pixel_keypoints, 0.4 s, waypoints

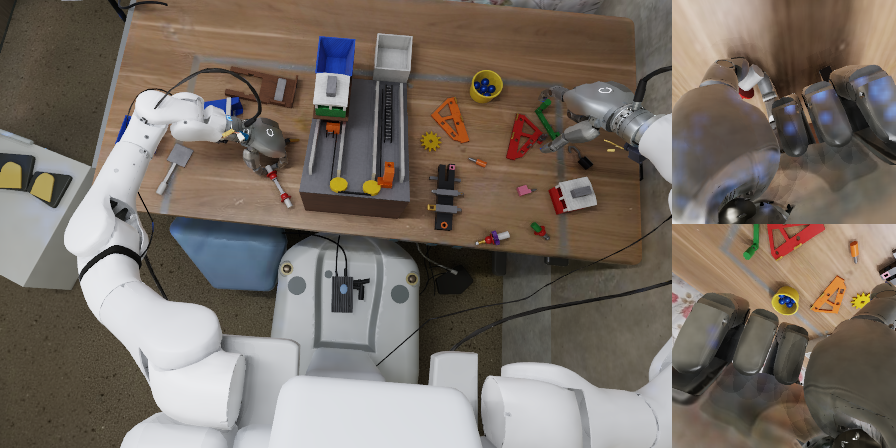R 443 -201 845, 0 20 98, -7 98 -20, 95, tips -76 -108 235, -75 -223 234, -29 -143 139, -8 -144 134, 11 -149 126. L -176 -142 1076, -22 31 93, 82 -45 35, 12, tips -59 156 217, -60 178 219, -33 153 124, -12 156 120, 8 161 112. Camera 1037, 0 -20 -98

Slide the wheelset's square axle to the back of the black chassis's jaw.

R748311500713317500714394500 L437384483437415483430419487
